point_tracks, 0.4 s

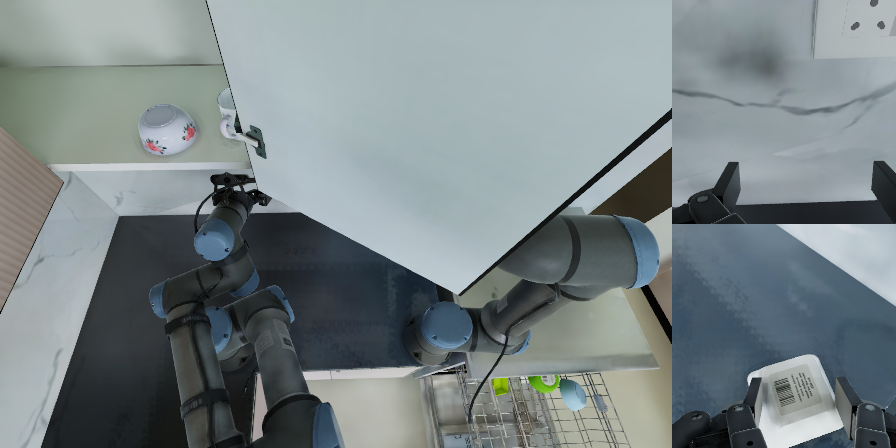R 289 59 1144, -54 -1 84, 64 -66 40, 52. L -249 -108 934, 0 -48 88, 100 1 0, 88. Camera 1069, 0 -50 -86
0: (446.7, 242.8, 1.043)
1: (413.0, 247.9, 1.130)
2: (424.0, 234.0, 1.159)
10: (237.7, 204.2, 0.829)
11: (267.6, 186.4, 0.934)
12: (229.9, 186.2, 0.934)

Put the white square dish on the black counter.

0: (438.6, 241.1, 1.073)
1: (407.2, 243.0, 1.162)
2: (415.4, 233.0, 1.183)
